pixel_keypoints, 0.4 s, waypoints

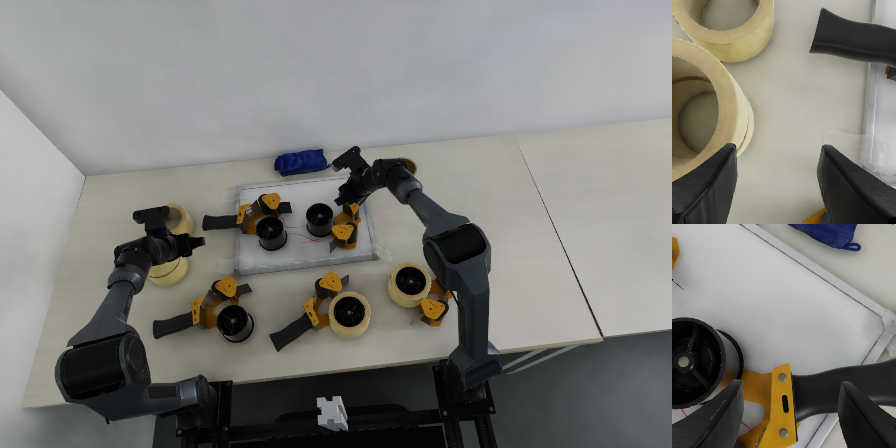R 40 -95 1056, -33 10 94, 75 -58 33, 55. L -391 58 954, -8 6 99, 98 -18 9, 46. Camera 1001, -2 -50 -87

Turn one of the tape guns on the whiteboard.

R533436497503463495526437499 L312519513343513513314526509
